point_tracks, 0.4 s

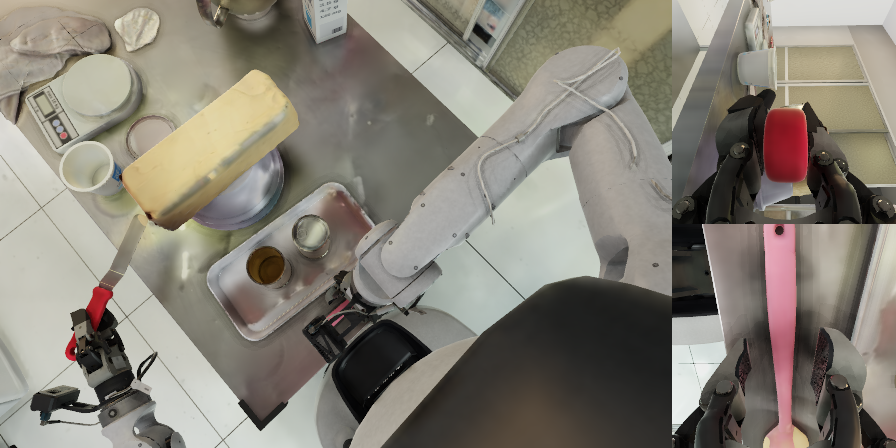R 21 153 762, -25 42 87, -67 -73 16, 50. L -416 153 675, -51 -84 18, 0 -21 -98, 18. Camera 796, 0 -21 -98
0: (367.9, 287.4, 0.657)
1: (359.9, 320.2, 0.756)
2: (334.8, 291.8, 0.767)
10: (114.1, 383.0, 0.652)
11: (77.3, 316.8, 0.656)
12: (91.2, 316.6, 0.693)

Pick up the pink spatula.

0: (367.4, 288.1, 0.666)
1: (359.8, 320.7, 0.765)
2: (334.6, 292.4, 0.776)
10: (113.9, 383.0, 0.652)
11: (80.6, 316.7, 0.665)
12: (87.9, 316.6, 0.684)
